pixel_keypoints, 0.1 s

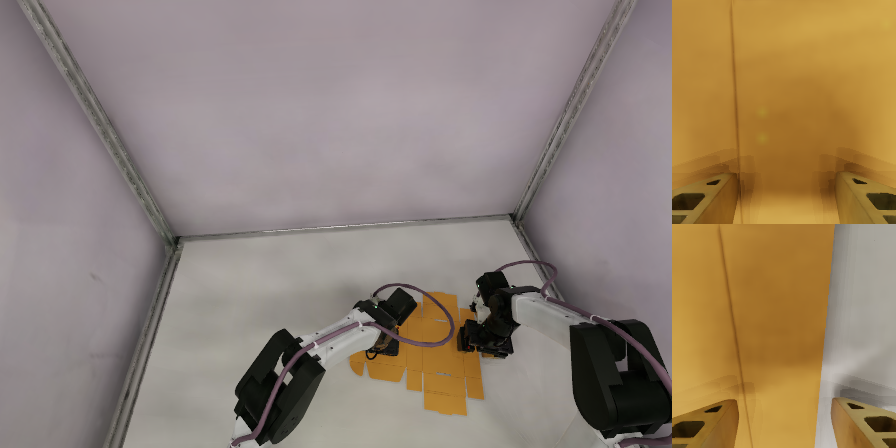R 345 317 872, -10 68 73, 98 18 -4, 45. L 103 304 897, 8 44 90, 99 10 -13, 45. Camera 884, -3 -68 -73

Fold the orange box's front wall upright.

R658660504626689504648695504 L540670508551682508528677507
